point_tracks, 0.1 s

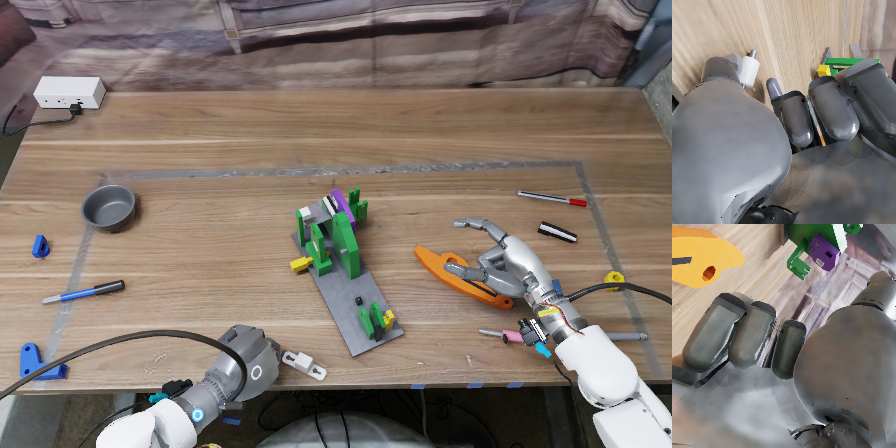R 195 46 866, -95 -9 30, -28 66 -70, 85, tips -55 -113 235, -55 -217 235, -14 -141 137, 7 -140 130, 21 -146 122. L -153 212 891, -36 -21 91, 78 -60 17, 34, tips -61 149 220, -61 191 220, -25 149 131, -6 151 126, 10 156 118. Camera 877, 0 -57 -82
0: (531.9, 259.9, 0.830)
1: (458.2, 230.6, 0.903)
2: (450.2, 275.3, 0.830)
3: (-0.055, -0.113, 0.235)
4: (-0.055, -0.217, 0.235)
5: (-0.014, -0.141, 0.137)
6: (0.007, -0.140, 0.130)
7: (0.021, -0.146, 0.122)
10: (262.0, 384.0, 0.781)
11: (258.4, 339.5, 0.895)
12: (232.6, 360.0, 0.886)
13: (-0.061, 0.149, 0.220)
14: (-0.061, 0.191, 0.220)
15: (-0.025, 0.149, 0.131)
16: (-0.006, 0.151, 0.126)
17: (0.010, 0.156, 0.118)

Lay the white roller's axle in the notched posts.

0: (532.0, 259.9, 0.830)
1: (458.4, 230.3, 0.904)
2: (450.2, 275.8, 0.829)
3: (-0.055, -0.113, 0.236)
4: (-0.055, -0.217, 0.236)
10: (262.9, 383.5, 0.786)
11: (259.5, 339.0, 0.900)
12: (232.9, 360.3, 0.891)
13: (-0.061, 0.149, 0.219)
14: (-0.060, 0.190, 0.220)
